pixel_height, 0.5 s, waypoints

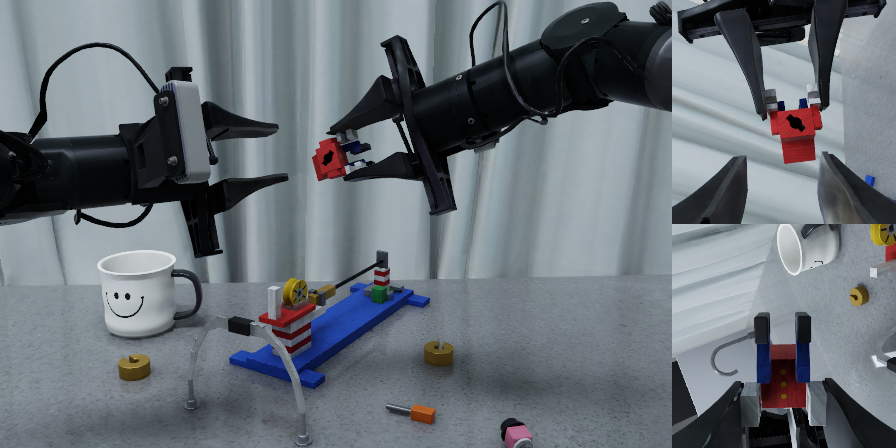R 15 111 657, -83 40 39, 25 89 -39, 39. L -61 110 633, 85 1 52, 18 94 -30, 38. Camera 369, 0 27 96, 100 0 0

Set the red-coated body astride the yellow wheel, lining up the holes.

R350149262500499502489 L272159253493498494501
